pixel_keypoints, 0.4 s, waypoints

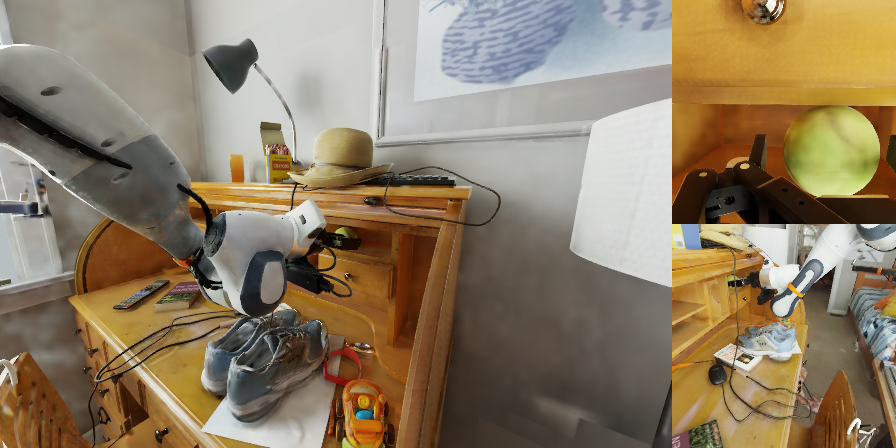R 27 42 620, 63 8 77, -76 -13 64, 87. Camera 437, 1 -98 -19

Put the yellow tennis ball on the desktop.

R479521500519527523501520479
